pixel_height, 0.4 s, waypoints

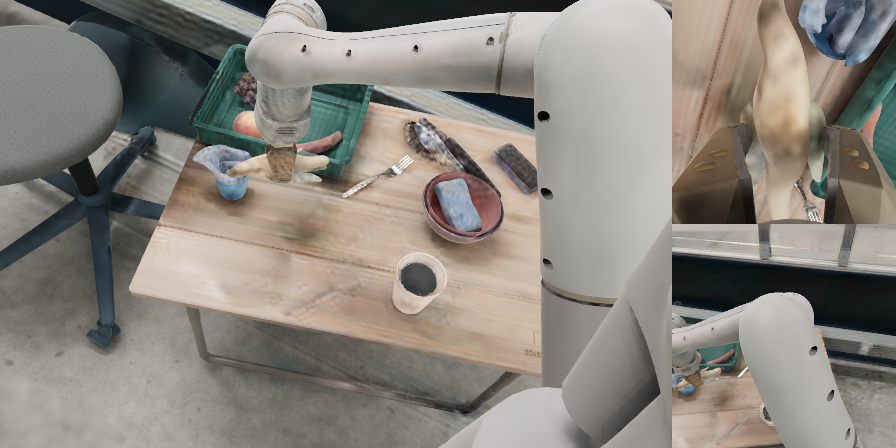R -15 711 607, -1 100 9, -23 -9 97, 63. Camera 859, 10 82 56, 99 -12 0

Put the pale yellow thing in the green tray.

R303102145510485500459
